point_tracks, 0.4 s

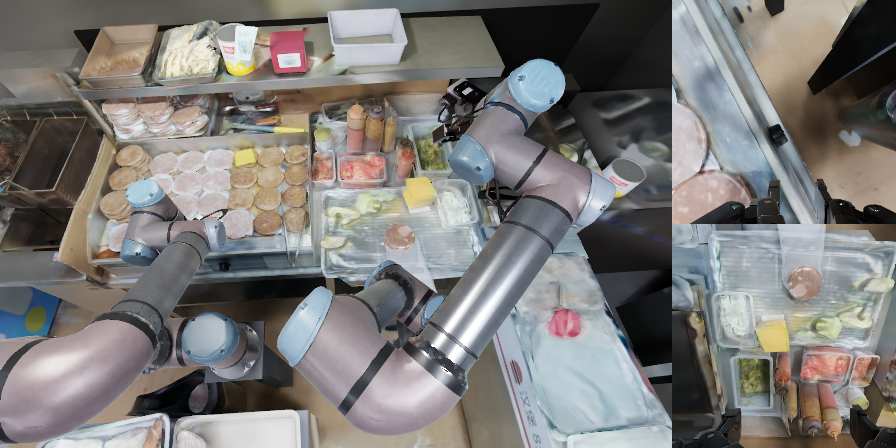R 292 -201 803, -2 1 100, -100 9 -2, 88. L -441 79 1046, 2 49 87, -44 79 -43, 30. Camera 1025, -2 -49 -87
0: (480.4, 125.0, 0.683)
1: (479.8, 138.6, 0.804)
2: (435.6, 142.2, 0.802)
10: (178.8, 231.2, 0.942)
11: (190.2, 255.9, 1.035)
12: (200.2, 242.7, 1.057)

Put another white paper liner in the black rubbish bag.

10: (199.6, 197.0, 0.915)
11: (210.7, 225.9, 1.008)
12: (217.8, 212.3, 1.032)
